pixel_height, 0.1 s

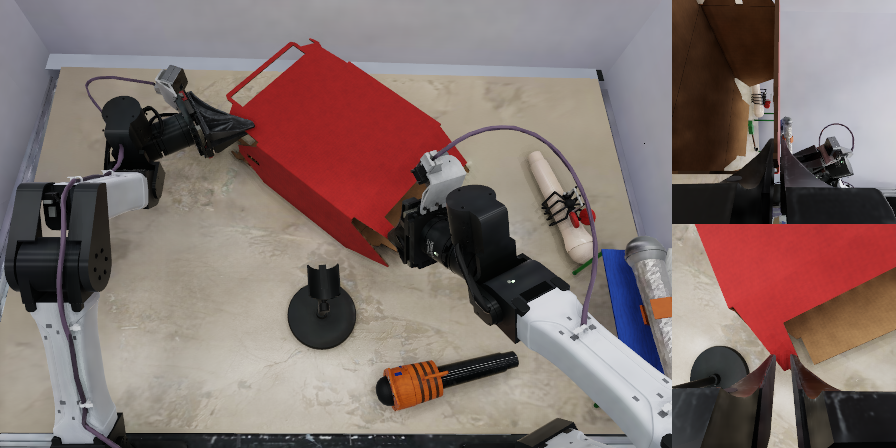R 118 728 317, -47 57 67, 88 22 43, 15. L -132 734 516, 88 1 48, 0 -100 2, 2. Camera 862, 3 91 41, 100 -3 0

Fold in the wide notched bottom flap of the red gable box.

R388235114500501500485 L245124128500500500498
